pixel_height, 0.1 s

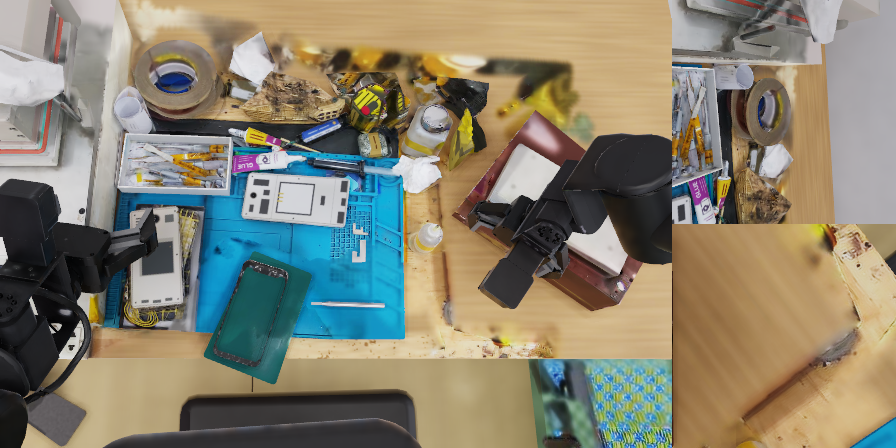R 291 805 193, -2 100 -2, -81 0 59, 107. L -242 654 209, 13 56 82, 99 -2 -14, 107. Camera 852, 5 96 27, 100 -5 0

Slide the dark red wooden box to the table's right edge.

R511233048503510498500
